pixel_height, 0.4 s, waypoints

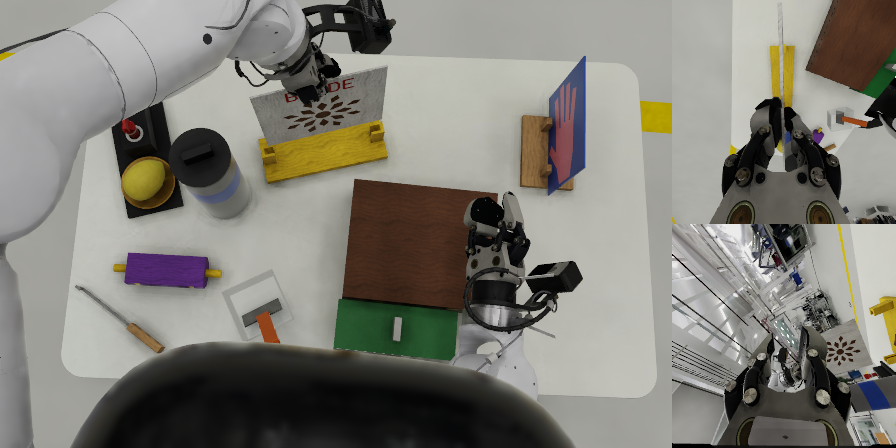R 220 845 206, 11 4 99, -53 85 3, 35. L -24 818 361, 28 96 5, 23 -2 -97, 3. Camera 1092, 0 98 20, 100 0 0

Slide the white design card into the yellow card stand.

R499203247500500500501 L318092256499502501497
